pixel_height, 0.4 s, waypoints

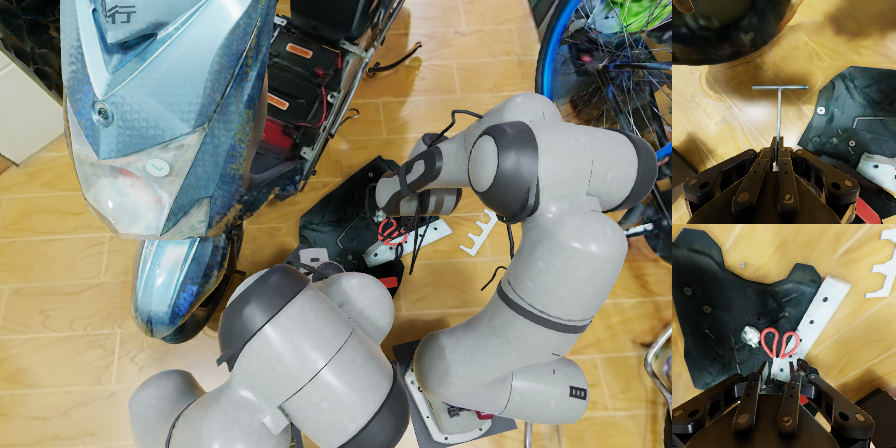R 173 1105 364, -12 97 -22, 77 -5 -64, 37. L -83 1087 164, -21 97 10, 63 6 77, 6. Camera 1212, 0 95 31, 100 0 0

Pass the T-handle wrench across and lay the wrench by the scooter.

R396226077509516491501 L300296070508468502494
